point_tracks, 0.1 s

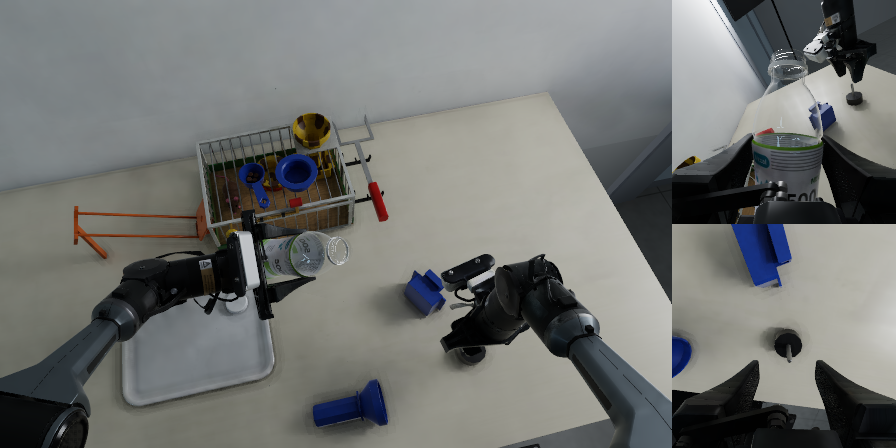R 232 177 769, 1 47 88, 92 -35 18, 61. L -53 49 740, 93 -17 34, 18 98 0, 69. Camera 864, 0 -47 -88
0: (503.3, 311.8, 0.663)
1: (458.8, 344.8, 0.762)
2: (502.9, 324.8, 0.776)
10: (223.2, 271.2, 0.699)
11: (306.7, 284.0, 0.739)
12: (296.4, 227.2, 0.740)

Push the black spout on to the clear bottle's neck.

0: (506.2, 315.5, 0.668)
1: (460.7, 347.6, 0.767)
2: (505.4, 329.5, 0.780)
10: (223.3, 271.3, 0.699)
11: (306.0, 279.5, 0.739)
12: (297.3, 231.9, 0.740)
